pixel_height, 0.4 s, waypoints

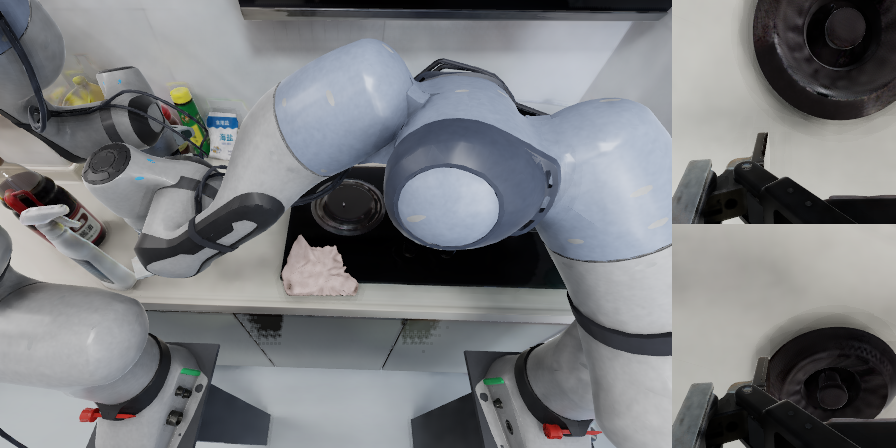R -338 616 378, -8 98 19, -94 0 -35, 88. L -393 632 520, 9 97 -20, -93 2 -36, 87. Camera 687, -1 81 59, 100 1 0

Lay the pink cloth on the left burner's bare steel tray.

R203257055499501499501 L187204061501503503501
